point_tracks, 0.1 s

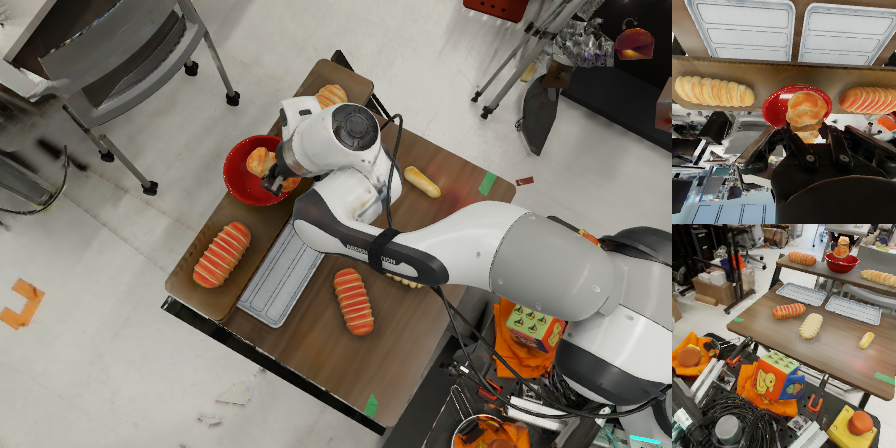R -121 -108 1054, -43 8 90, -45 85 -29, 50. Camera 1204, 0 -31 -95
0: (296.0, 156.9, 0.946)
1: (282.2, 154.1, 1.064)
2: (265.0, 183.4, 1.044)

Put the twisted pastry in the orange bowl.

0: (278.5, 148.0, 0.961)
1: (263.9, 152.6, 1.074)
2: (255.7, 164.2, 1.067)
